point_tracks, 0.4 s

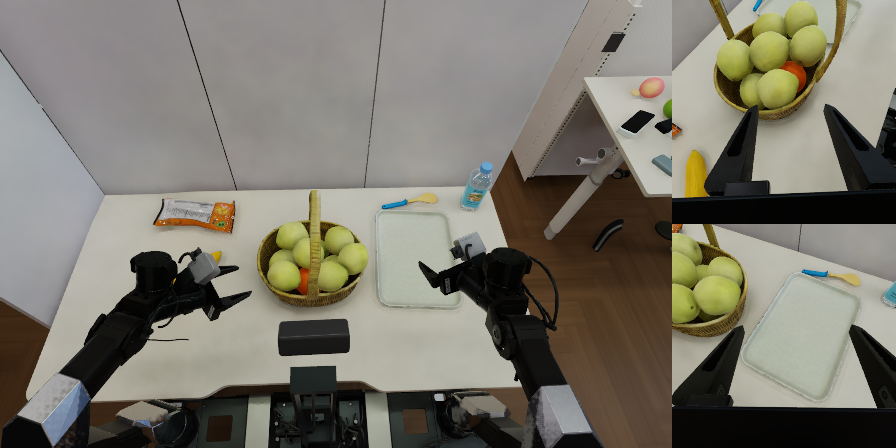R 228 70 833, -37 -42 83, 91 -36 22, 98. L -200 119 803, 73 -16 67, 54 73 -42, 62. Camera 941, 1 -57 -82
0: (481.0, 287.8, 0.733)
1: (419.4, 267.5, 0.820)
2: (465.9, 246.4, 0.846)
10: (180.8, 298.7, 0.723)
11: (247.6, 298.0, 0.786)
12: (230.1, 266.6, 0.820)

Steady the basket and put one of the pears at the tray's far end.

0: (470.2, 261.8, 0.766)
1: (410.0, 251.5, 0.851)
2: (452.3, 230.1, 0.886)
10: (222.0, 285.2, 0.753)
11: (281.7, 304.7, 0.795)
12: (276.1, 271.4, 0.838)
